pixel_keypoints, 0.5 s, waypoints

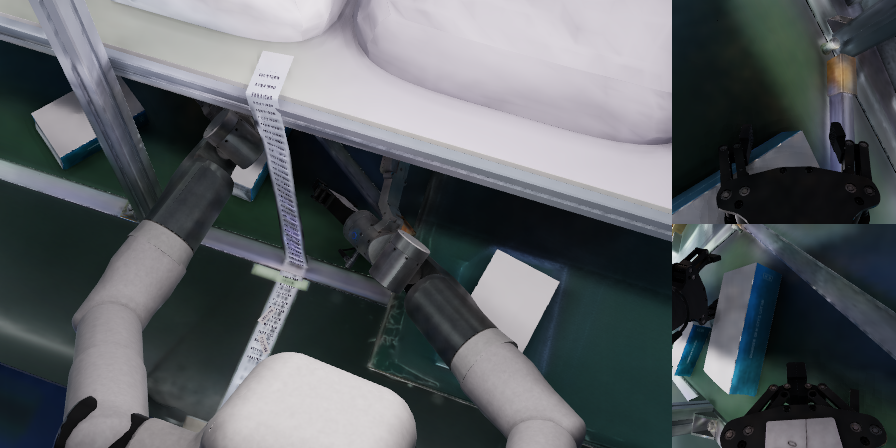R -28 -64 1422, -47 -49 74, 68 34 66, 0. L -184 -226 1480, -15 -40 91, 69 -70 -19, 70. Camera 1279, 0 -43 -90

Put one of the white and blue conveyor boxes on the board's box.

R515494504477441504485447504 L403359493427306493390355496
